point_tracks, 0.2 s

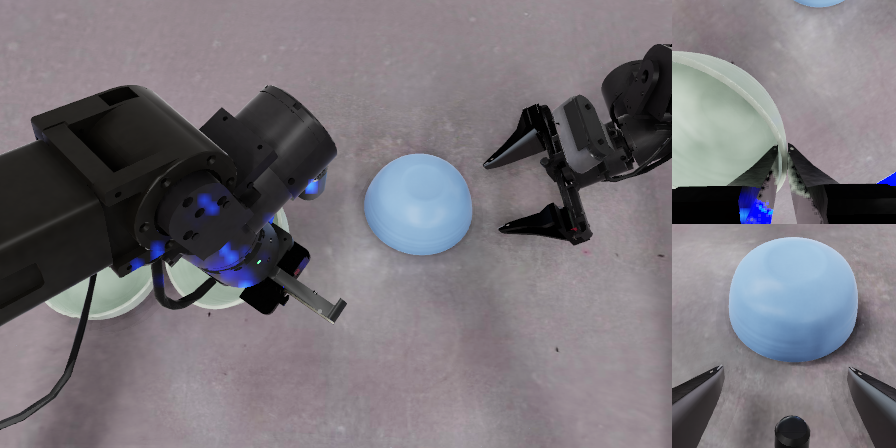R 198 -35 674, -78 35 52, -5 -86 50, 89. L -62 47 507, 11 29 95, 82 52 -25, 6. Camera 604, 0 -49 -87
0: (602.4, 153.6, 0.611)
1: (509.7, 234.2, 0.647)
2: (491.8, 158.9, 0.701)
10: (228.9, 241.2, 0.393)
11: (278.8, 283.4, 0.504)
12: (256.2, 267.7, 0.510)

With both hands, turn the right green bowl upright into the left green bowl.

0: (601.6, 152.9, 0.612)
1: (507.9, 232.3, 0.647)
2: (490.7, 157.0, 0.701)
10: (189.3, 228.8, 0.394)
11: (231.7, 276.9, 0.506)
12: (214.2, 265.0, 0.510)
